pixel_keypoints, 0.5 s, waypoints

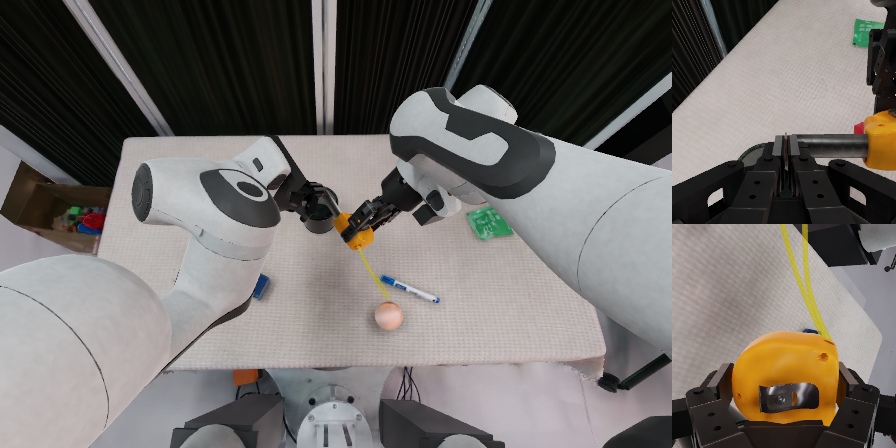R 44 16 702, -59 60 54, -60 13 -79, 65. L -40 -65 688, 57 -8 82, 53 80 -29, 3. Camera 847, 3 -36 -93

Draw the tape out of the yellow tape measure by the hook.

R558440510522499483510501528 L428459470480467471471446475
